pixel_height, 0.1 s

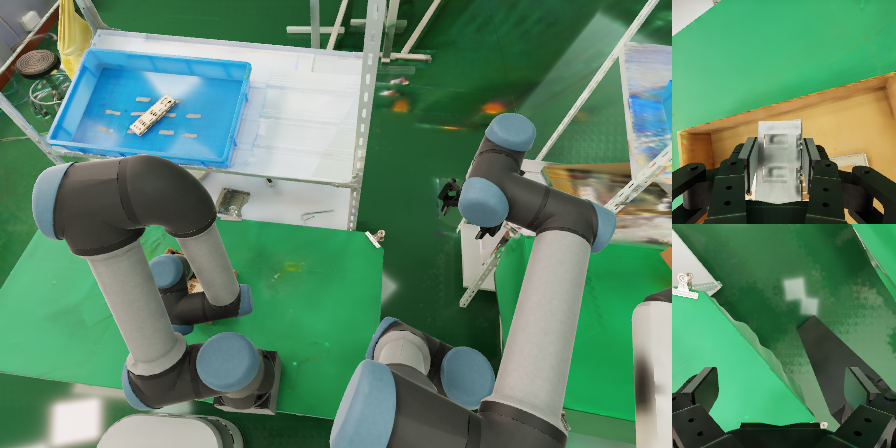R 311 754 458, 1 100 -2, 71 -3 -71, 85. L -403 1081 492, -10 89 45, 80 34 -50, 30. Camera 1311, 2 86 51, 100 -3 0

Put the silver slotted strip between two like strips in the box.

R462224557 L196269212500495488470
